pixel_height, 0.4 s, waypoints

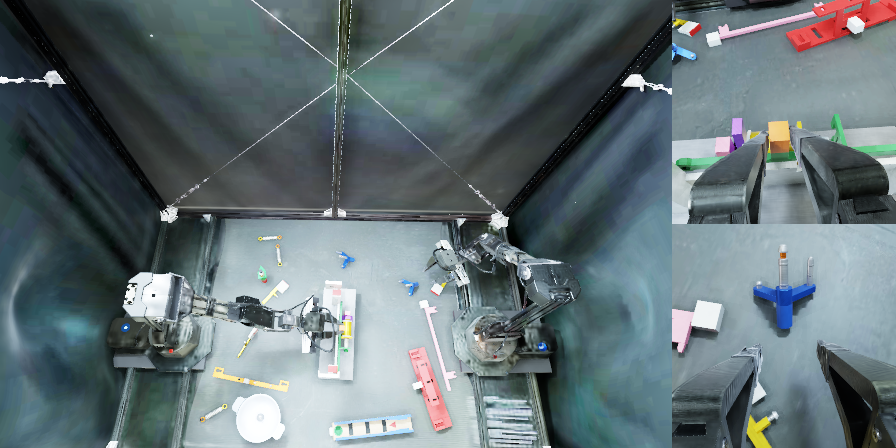R 331 1194 412, -67 71 -23, -37 -4 93, 38. L 38 1136 233, 91 41 -1, -5 9 -99, 14. Camera 1244, 2 89 45, 100 -2 0

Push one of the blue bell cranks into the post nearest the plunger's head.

R429276050500500500501 L340328102500500500486
